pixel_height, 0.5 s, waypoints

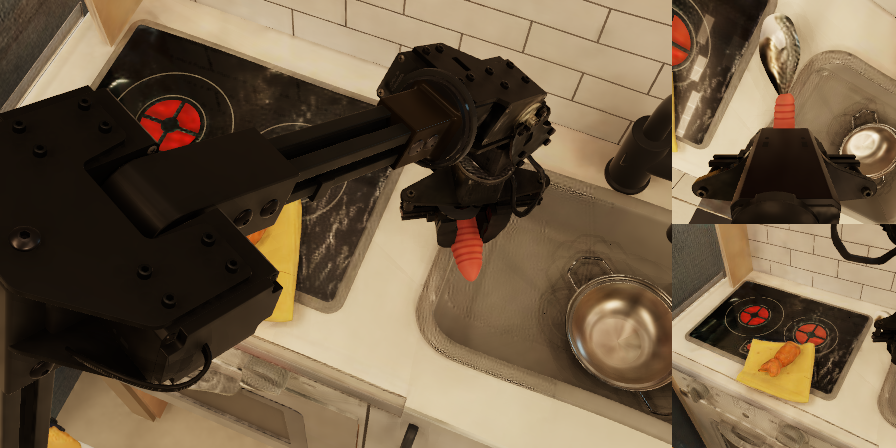R 94 547 269, 0 100 0, 99 0 12, 22. Camera 666, 0 90 44, 100 0 0

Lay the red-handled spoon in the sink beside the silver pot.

R531280094501525499483
